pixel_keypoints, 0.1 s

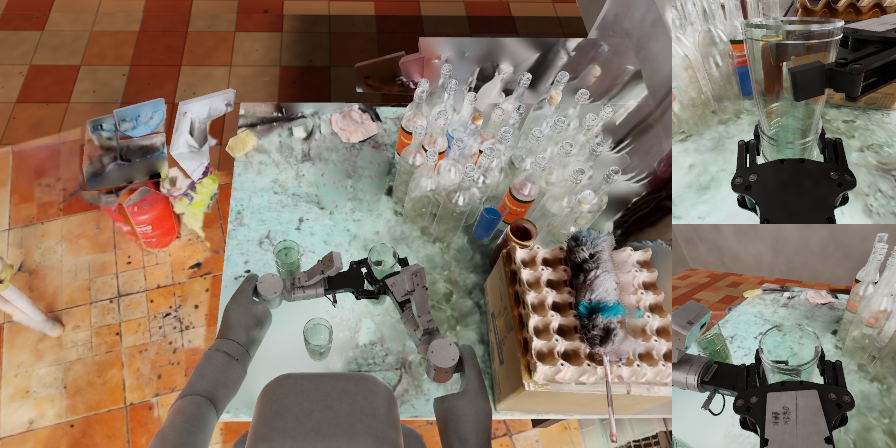R 104 87 1177, -39 -71 59, 92 -33 21, 62. L 101 124 1252, 98 -12 16, 19 85 -48, 61. Camera 1272, 2 -50 -87

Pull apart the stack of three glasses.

R577610467537552470565536467 L493589499546597501540559496
